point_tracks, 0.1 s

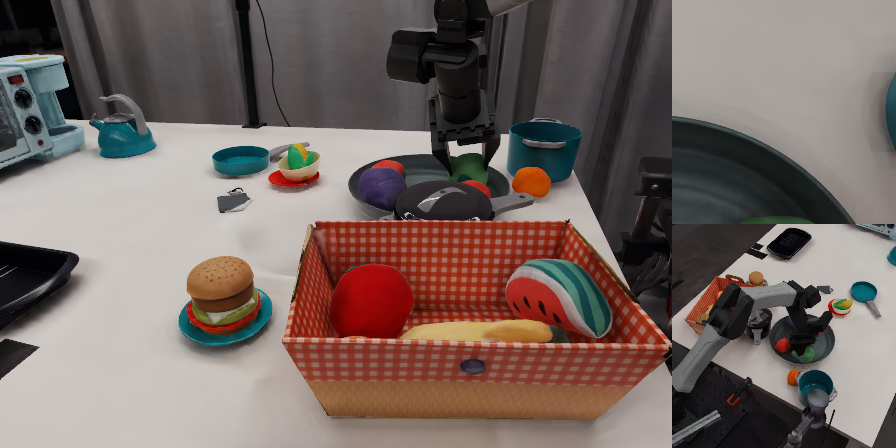R 211 -88 705, 30 50 81, 95 -10 -29, 46. Camera 318, -5 -88 -48
0: (462.1, 117.3, 0.608)
1: (446.1, 172.2, 0.715)
2: (488.7, 166.5, 0.696)

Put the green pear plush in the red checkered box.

0: (462.8, 111.5, 0.604)
1: (460.4, 165.9, 0.704)
2: (474.2, 164.1, 0.698)
